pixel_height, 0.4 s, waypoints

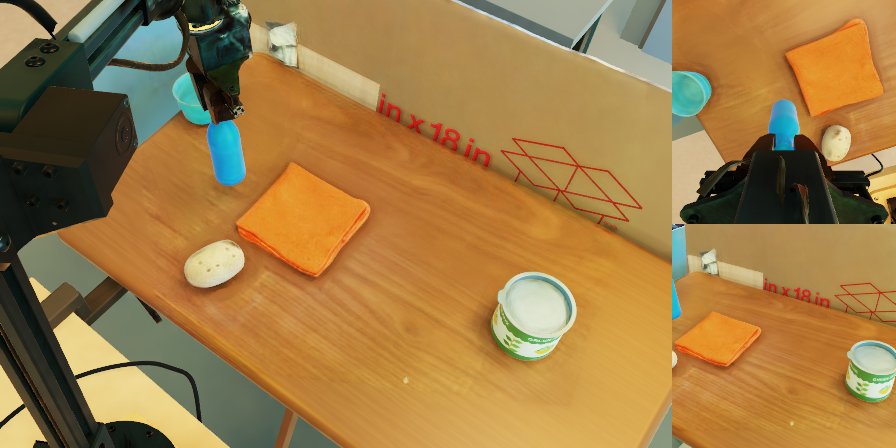R -109 428 428, 1 100 0, 54 -1 -84, 15. Camera 564, 0 83 56, 100 0 0

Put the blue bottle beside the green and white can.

R335146169502500499485
